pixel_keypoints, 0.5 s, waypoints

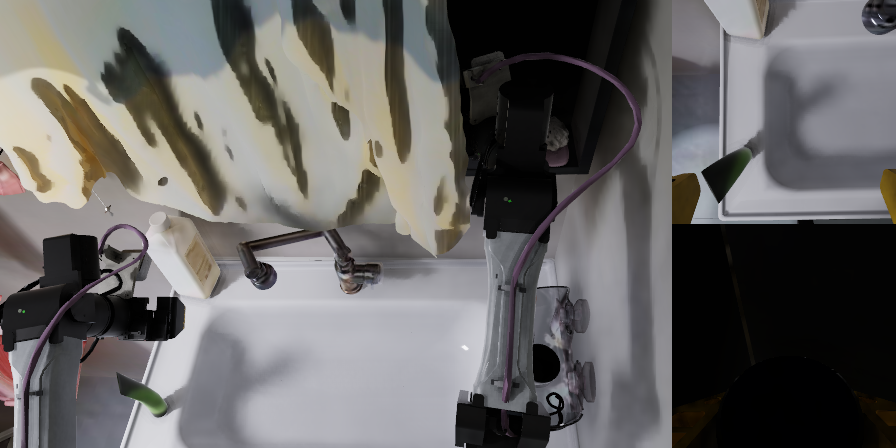R 182 -167 806, -20 -60 78, 96 -28 3, 51. L -299 146 893, 18 17 97, 98 -2 -18, 94. Camera 1035, -16 -60 -79

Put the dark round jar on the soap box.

R660397521598348521655325520 L266637500345639499276638500
